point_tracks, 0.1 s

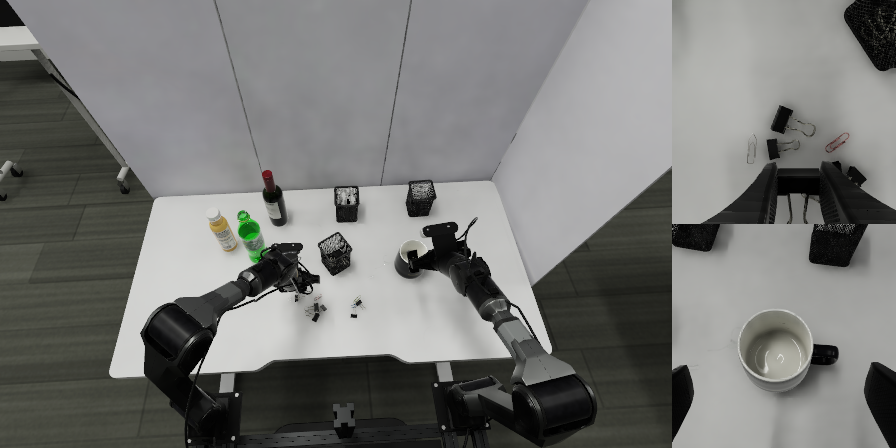R 238 69 940, -13 -14 98, 98 -19 10, 99. L -106 166 1006, 10 34 94, 100 -4 -9, 23. Camera 1040, -2 -53 -85
0: (449.6, 262.7, 0.822)
1: (407.1, 255.6, 0.934)
2: (451.4, 246.6, 0.946)
10: (287.3, 275.7, 0.894)
11: (304.8, 284.6, 1.004)
12: (289.3, 285.0, 1.008)

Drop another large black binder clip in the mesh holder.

0: (449.6, 262.7, 0.822)
1: (407.0, 255.6, 0.934)
2: (451.5, 246.5, 0.946)
10: (299.1, 251.9, 0.891)
11: (315.5, 259.2, 1.004)
12: (307.7, 262.1, 1.006)
